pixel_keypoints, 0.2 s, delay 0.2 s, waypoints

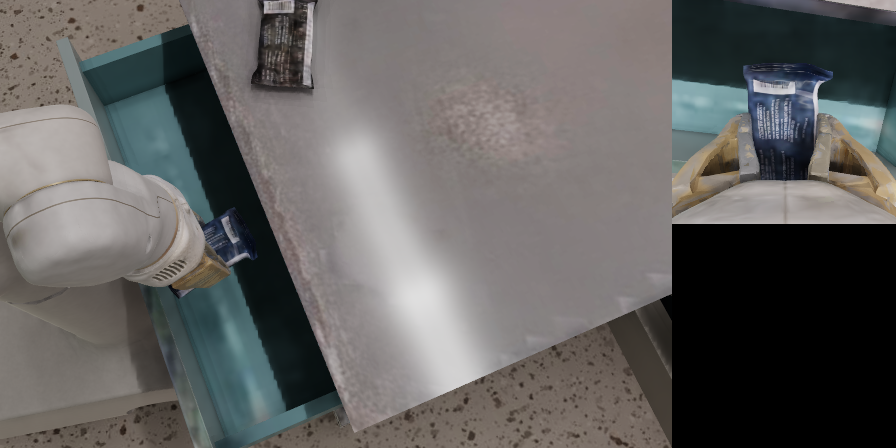R -137 29 713, 22 18 96, 51 82 -27, 50. Camera 625, 0 -30 -95

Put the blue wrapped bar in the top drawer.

R358511599394521577406550593
